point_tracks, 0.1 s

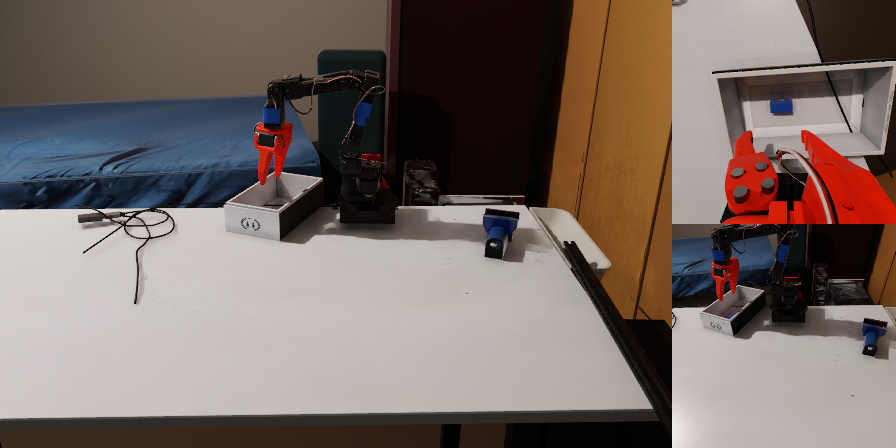R -114 -89 1224, -5 91 40, 45 -34 82, 42. Camera 495, 0 -92 -40
0: (273.2, 108.6, 1.176)
1: (262.8, 179.3, 1.198)
2: (281.3, 169.7, 1.250)

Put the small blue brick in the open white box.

done
